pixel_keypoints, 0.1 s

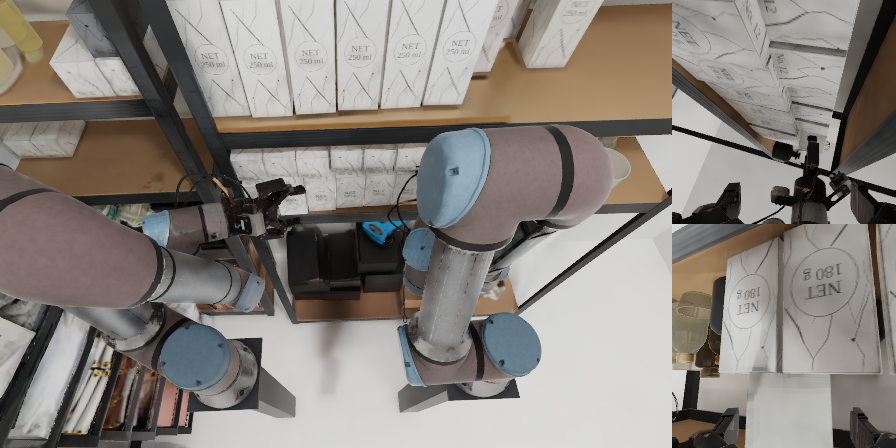R 303 -144 909, 44 -66 60, -89 -38 23, 88. L -73 -41 830, 90 -19 38, 13 -73 -67, 88. Camera 876, -2 -50 -86

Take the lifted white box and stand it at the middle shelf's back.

R611459515645422507603400507 L415487500
